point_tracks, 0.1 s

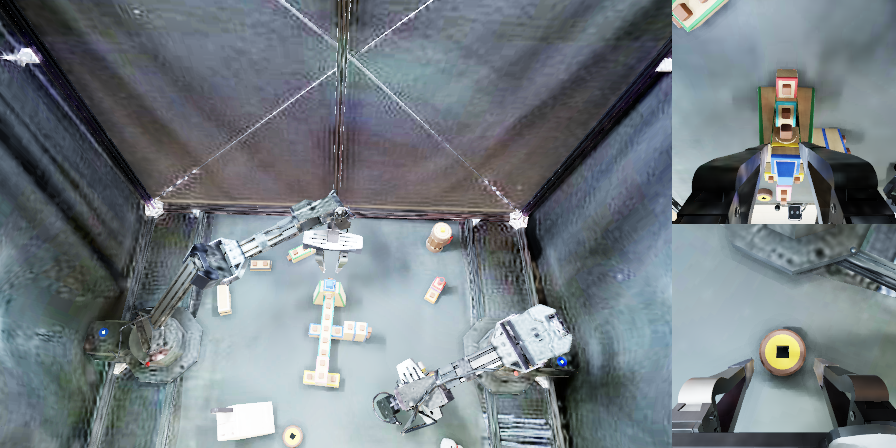R 248 424 1136, 42 20 88, 44 81 -39, 60. L -15 120 1156, -6 73 68, 100 8 0, 25. Camera 1246, 2 -44 -90
0: (418.3, 391.0, 1.030)
1: (422.2, 370.3, 1.152)
2: (437.9, 399.2, 1.120)
10: (332.9, 236.8, 1.075)
11: (338.8, 269.2, 1.156)
12: (322.1, 267.8, 1.156)

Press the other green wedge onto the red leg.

0: (419.5, 390.0, 1.042)
1: (423.3, 369.4, 1.164)
2: (439.1, 398.2, 1.132)
10: (332.6, 241.0, 1.081)
11: (338.9, 272.5, 1.164)
12: (322.4, 271.0, 1.165)
